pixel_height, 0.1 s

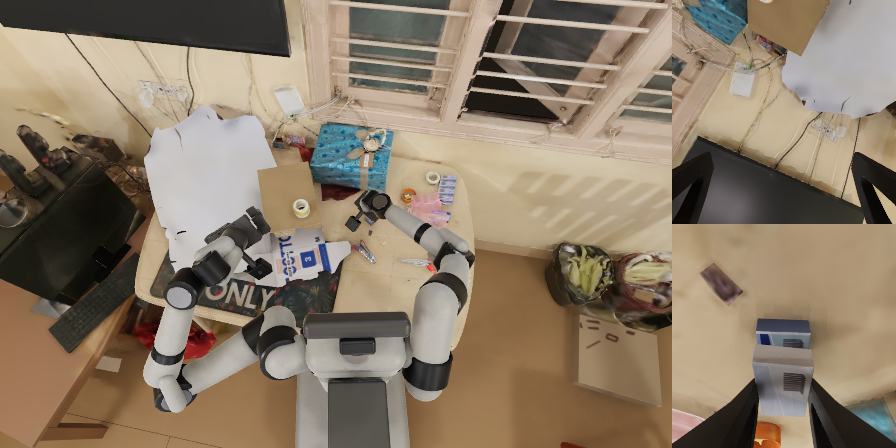R 108 1224 695, 20 96 20, -70 -1 72, 31. L -238 798 430, -3 63 77, -84 40 -36, 89. Camera 1267, -2 88 47, 100 2 0

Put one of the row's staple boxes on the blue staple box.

R373215035500499500490
